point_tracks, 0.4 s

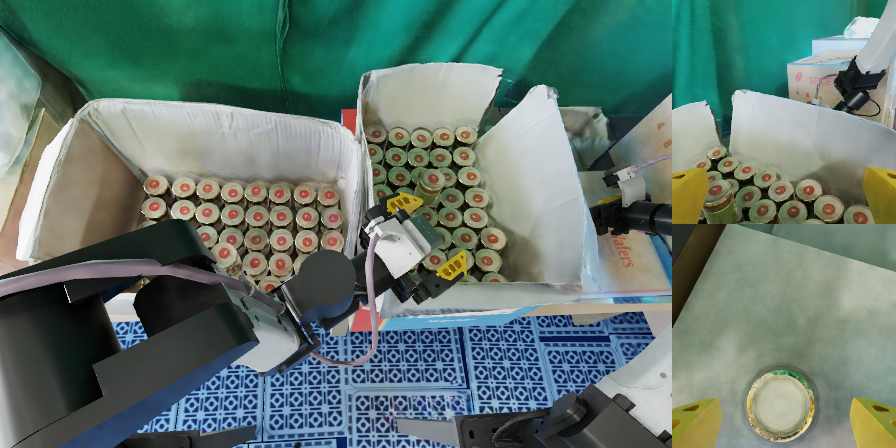R 557 -32 792, -28 -17 94, 92 -34 21, 64. L 130 9 480, 83 -51 23, 56 77 -31, 81. Camera 888, 3 -46 -89
0: (653.0, 217.7, 0.679)
1: (577.2, 215.5, 0.783)
2: (606.9, 202.8, 0.801)
10: (360.7, 280.0, 0.452)
11: (460.3, 261.3, 0.464)
12: (411.3, 201.7, 0.495)

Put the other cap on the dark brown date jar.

0: (638.2, 224.7, 0.706)
1: (566.9, 221.8, 0.810)
2: (595.2, 209.8, 0.828)
10: (360.7, 280.0, 0.452)
11: (460.3, 261.1, 0.464)
12: (411.4, 201.8, 0.495)
